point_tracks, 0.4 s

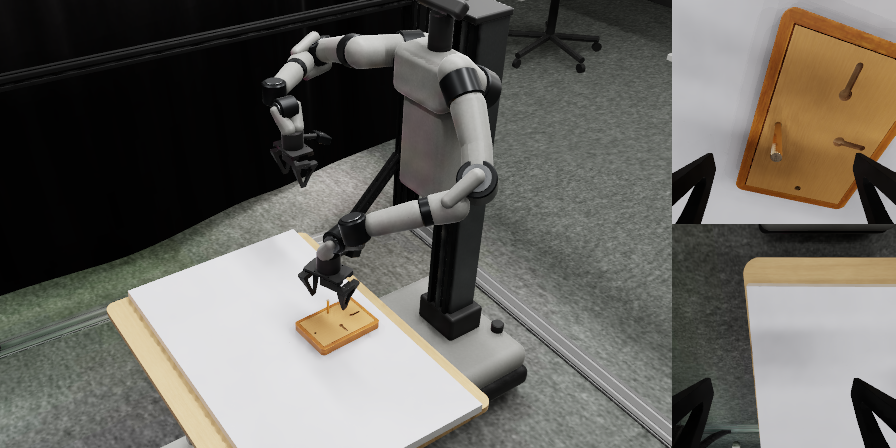R -111 -126 2104, 1 84 54, 55 44 -70, 89. L -17 178 1899, 0 83 56, 81 33 -48, 89. Camera 1292, 0 -83 -56
0: (292.5, 135.9, 2.039)
1: (283.8, 168.5, 2.142)
2: (305.0, 184.9, 2.065)
10: (328.6, 258.0, 1.832)
11: (347.4, 306.7, 1.873)
12: (310.7, 289.7, 1.926)

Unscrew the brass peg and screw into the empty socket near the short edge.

10: (327.2, 265.6, 1.850)
11: (346.0, 313.5, 1.891)
12: (309.8, 296.5, 1.944)
